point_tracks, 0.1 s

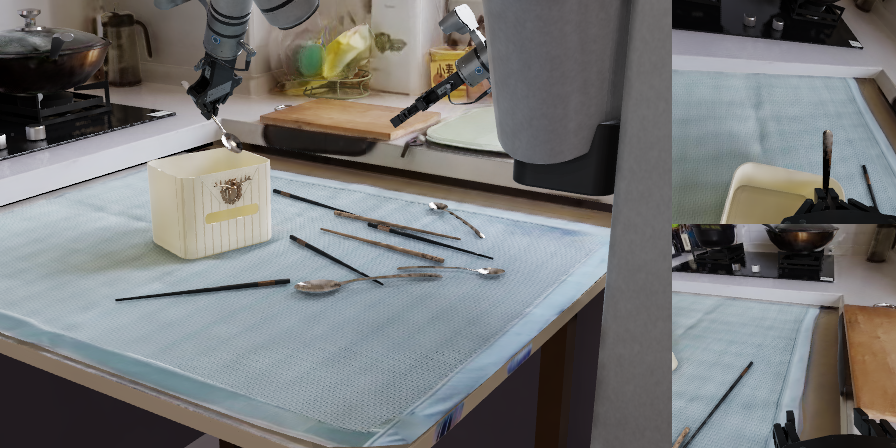R 125 -200 1765, -76 49 44, 32 -31 90, 63. L -196 -176 1482, -24 59 77, 70 -45 56, 5. Camera 511, -1 -95 -32
0: (455.9, 80.2, 1.712)
1: (397.5, 120.8, 1.728)
2: (409.1, 111.6, 1.802)
10: (221.1, 55.1, 1.389)
11: (215.9, 107.9, 1.489)
12: (203.4, 114.0, 1.475)

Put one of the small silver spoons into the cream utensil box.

10: (221.5, 77.6, 1.399)
11: (213.0, 125.7, 1.500)
12: (202.4, 129.9, 1.490)
